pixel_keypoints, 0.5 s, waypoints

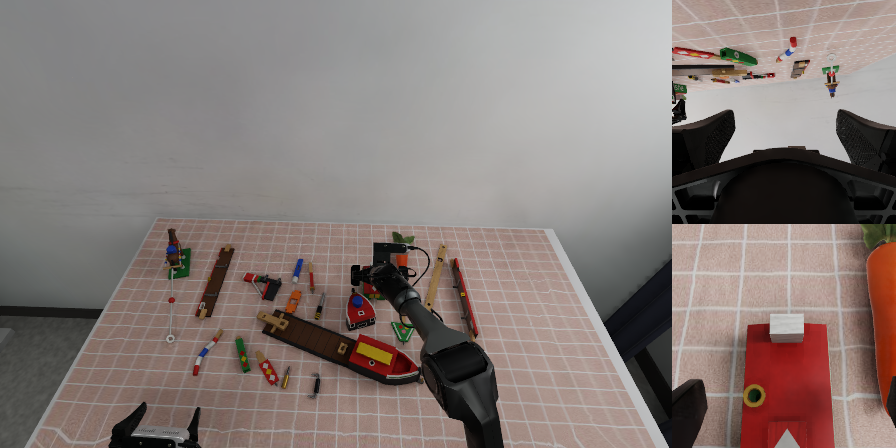R 117 142 1011, 1 9 100, 100 2 -1, 100. L -327 372 702, 2 -41 91, -99 -12 -3, 100. Camera 890, 0 -70 -71

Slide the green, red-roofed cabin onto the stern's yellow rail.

R542579522517574520559576519
